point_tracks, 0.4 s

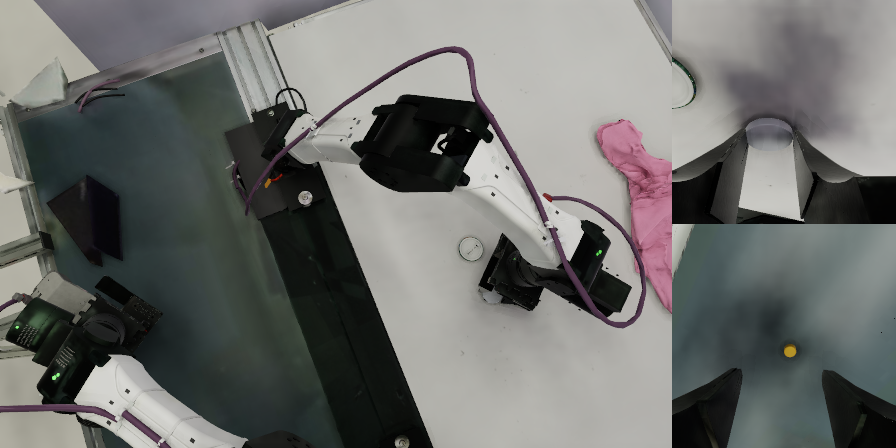R -330 173 745, -31 -3 95, 59 -79 17, 66. L 275 112 795, 2 15 99, 89 45 -8, 37. Camera 814, 0 -21 -98
0: (122.3, 353.2, 0.631)
1: (113.9, 353.6, 0.738)
2: (149.3, 309.7, 0.753)
10: (522.0, 288.5, 0.676)
11: (510.7, 296.8, 0.792)
12: (480.5, 281.5, 0.797)

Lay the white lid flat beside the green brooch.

0: (126.6, 349.5, 0.643)
1: (122.7, 343.7, 0.751)
2: (148.0, 312.8, 0.762)
10: (521.2, 288.1, 0.676)
11: (516.3, 299.5, 0.791)
12: (473.5, 278.0, 0.798)
